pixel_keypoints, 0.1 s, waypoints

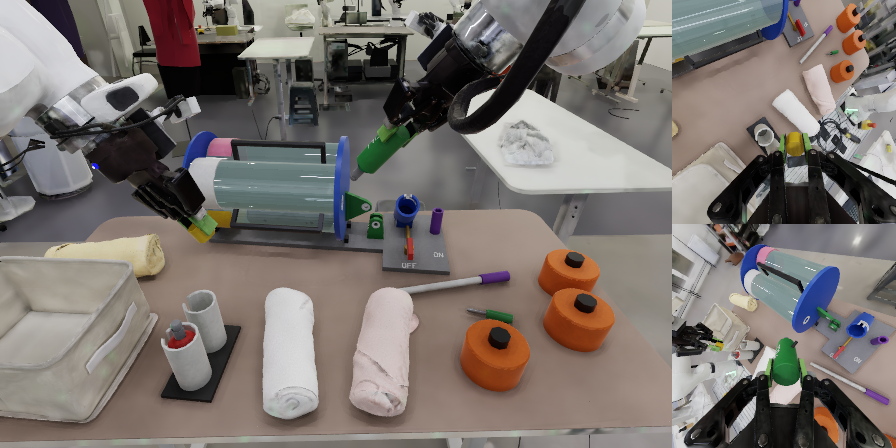R 95 -144 611, -55 51 66, 77 0 64, 43. L -196 2 546, 53 67 51, 74 -7 -67, 28. Camera 568, -2 -82 -57

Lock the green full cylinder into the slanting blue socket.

R608289502557374542566375496 L297426470359527502350527464
